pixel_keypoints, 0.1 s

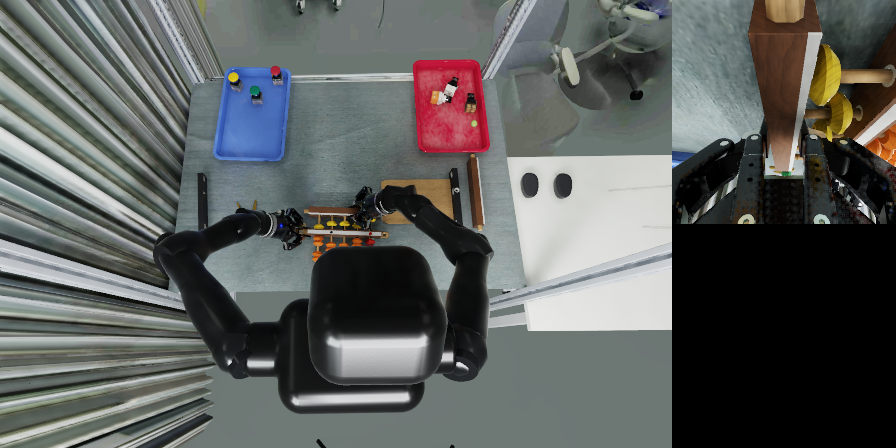R 53 -39 1276, -54 15 82, -4 98 -21, 27. L -96 27 1277, 64 14 76, 6 -99 13, 22. Camera 1247, -2 -30 -96

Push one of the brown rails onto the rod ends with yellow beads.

R539476501516482498516491503 L444505500471508499470517501
